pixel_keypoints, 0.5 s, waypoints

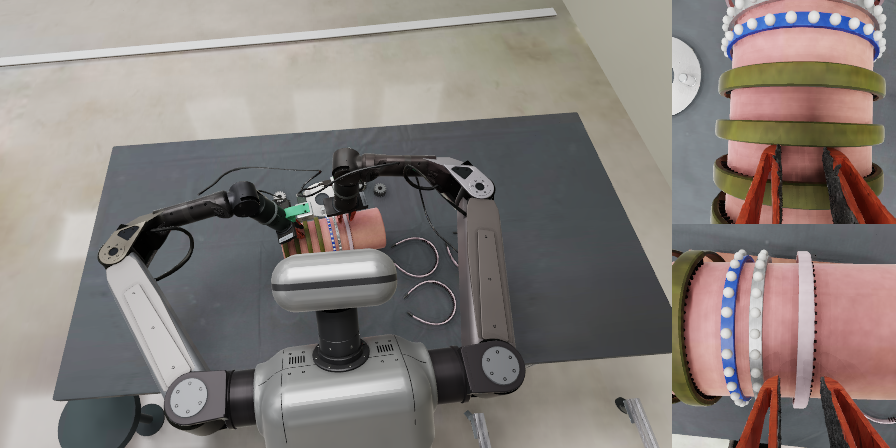R 26 -13 1109, 1 48 88, 97 -20 9, 22. L -100 21 1121, 48 33 81, 22 85 -48, 22. Camera 1200, -2 -48 -88

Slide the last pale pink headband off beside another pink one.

R511464520502501518520495518 L437490503465520505462504502
